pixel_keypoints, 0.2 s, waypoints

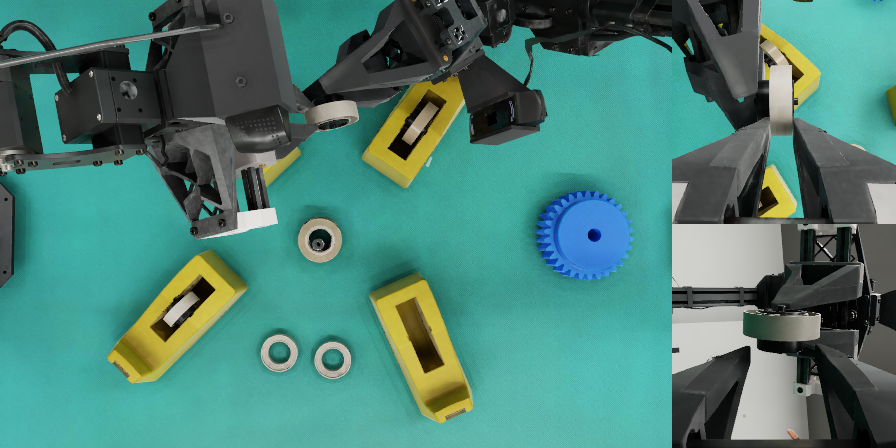R -3 -105 486, -75 52 -41, 42 -10 -90, 36. L -28 -78 466, 66 -11 74, 20 98 -4, 11. Camera 722, 0 -2 -100

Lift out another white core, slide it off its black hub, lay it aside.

R600210498478320500512286492 L318328487465355488460315487
